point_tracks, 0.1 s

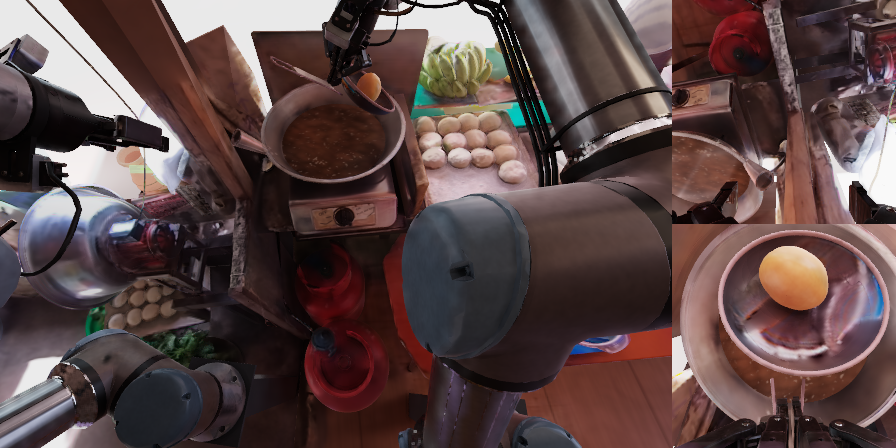R -2 -307 608, -29 46 84, 58 78 -22, 5. L -314 -128 462, 13 -3 99, -99 -7 13, 88. Camera 759, -5 -47 -88
0: (354.9, 18.9, 0.507)
1: (331.6, 74.7, 0.611)
2: (338.6, 82.8, 0.606)
10: (59.9, 120.3, 0.343)
11: (111.0, 143.6, 0.469)
12: (171.4, 145.7, 0.455)

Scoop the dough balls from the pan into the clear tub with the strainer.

0: (354.9, 11.5, 0.497)
1: (332.0, 70.4, 0.600)
2: (337.6, 76.9, 0.596)
